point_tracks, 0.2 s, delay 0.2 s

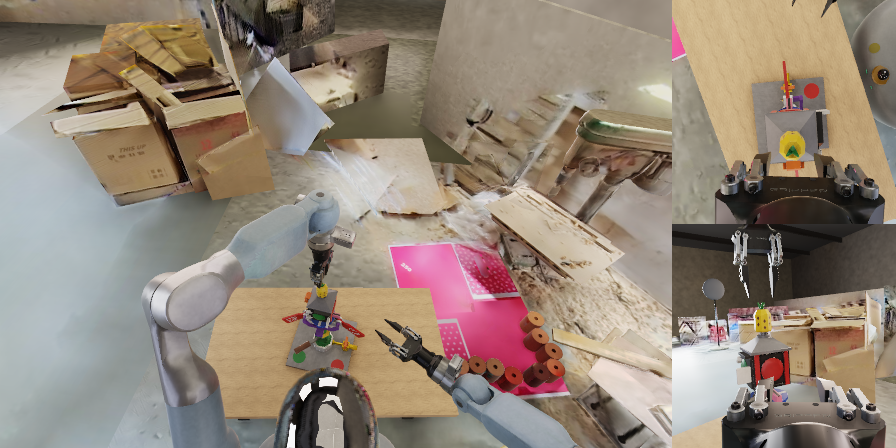R 145 318 1038, -76 -47 45, 65 -51 56, 48. L -41 167 1010, -1 67 75, -34 70 -63, 48. Camera 1676, 2 -68 -74
0: (416.3, 351.8, 0.984)
1: (376.3, 334.3, 1.019)
2: (389.0, 319.4, 1.057)
10: (321.5, 255.9, 0.920)
11: (318.1, 288.9, 0.988)
12: (326.3, 270.7, 1.031)

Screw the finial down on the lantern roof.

0: (416.2, 351.9, 0.984)
1: (376.3, 334.3, 1.019)
2: (389.0, 319.5, 1.057)
10: (322.0, 262.6, 0.943)
11: (318.5, 294.5, 1.011)
12: (326.6, 276.5, 1.054)
